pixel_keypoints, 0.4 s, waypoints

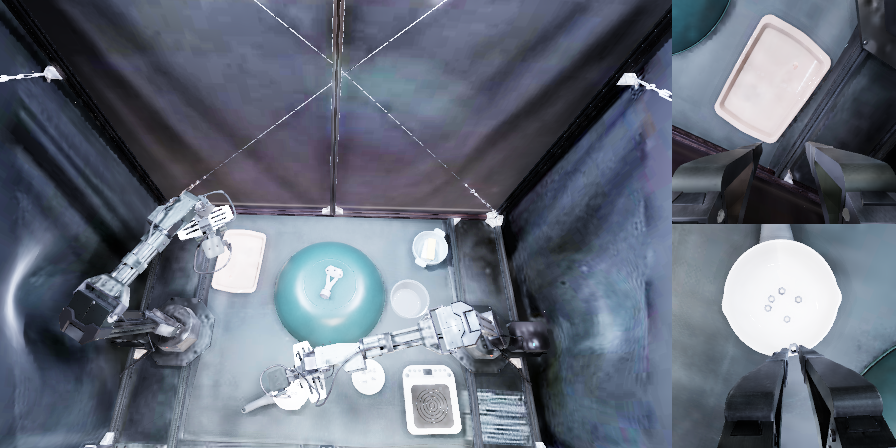R -96 434 1069, -31 53 79, -35 -84 42, 7. L -359 33 1121, -2 42 91, -89 41 -21, 36. Camera 1236, 2 -44 -90

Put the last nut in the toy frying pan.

R462734522451749522450739519 L367490500368524499389510501
